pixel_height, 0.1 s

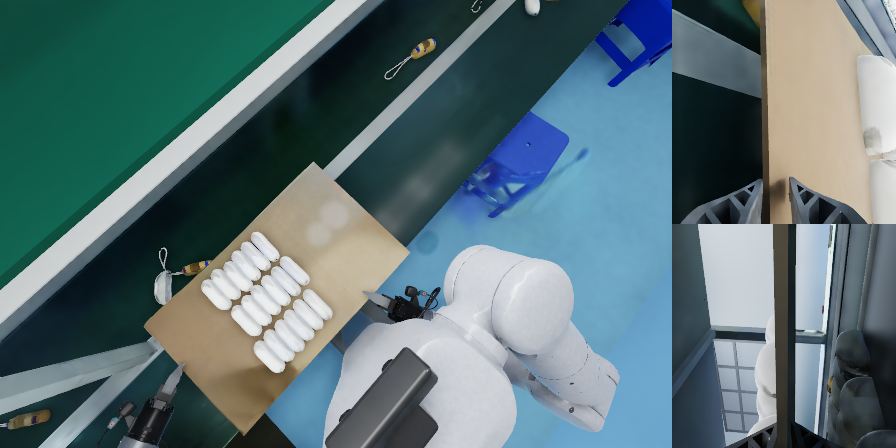R 82 844 -2, -89 -8 44, -6 100 6, 3. L -381 828 -184, 25 45 86, 42 -85 32, 11. Camera 927, 0 98 22, 100 0 0

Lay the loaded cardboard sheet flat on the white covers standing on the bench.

R363297080500497500497 L180371095500500501497
